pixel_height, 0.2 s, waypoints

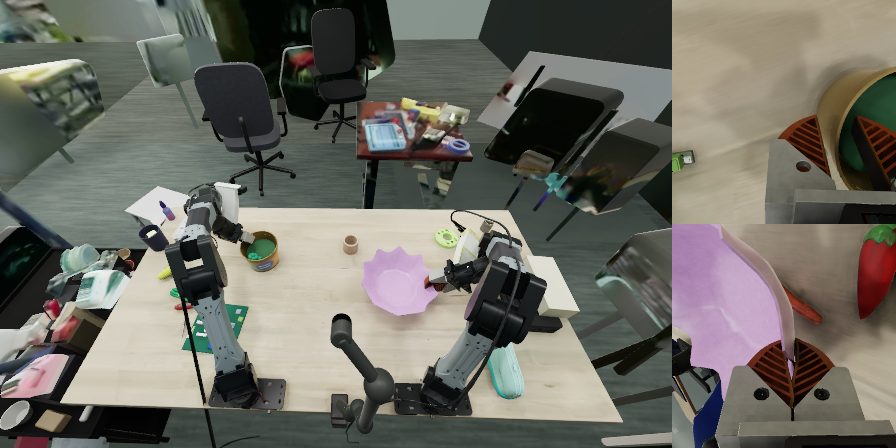R 280 773 407, -66 75 8, 74 67 -11, 5. L -349 792 608, 23 94 27, 92 -12 -38, 32. Camera 877, -1 75 66, 100 1 0

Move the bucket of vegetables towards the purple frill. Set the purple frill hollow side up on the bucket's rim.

R429289097498499500495 L245242082499500500501
